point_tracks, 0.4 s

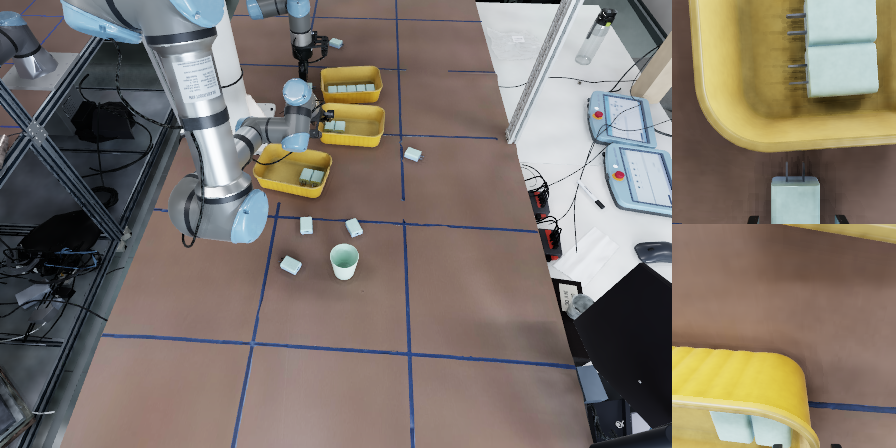R -61 -361 1417, 15 2 99, -99 -3 15, 36. L -123 -564 1592, 1 58 82, -1 82 -58, 54. Camera 1017, -1 -57 -82
0: (311.5, 111.4, 1.298)
1: (326.5, 121.6, 1.412)
2: (311.0, 121.7, 1.421)
10: (302.6, 53.8, 1.494)
11: (304.4, 87.5, 1.571)
12: (305.4, 76.0, 1.613)

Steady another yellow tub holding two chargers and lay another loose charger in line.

0: (311.4, 113.5, 1.306)
1: (326.3, 123.3, 1.420)
2: (310.9, 123.5, 1.429)
10: (303.2, 56.2, 1.502)
11: (305.0, 89.6, 1.579)
12: (306.0, 78.2, 1.621)
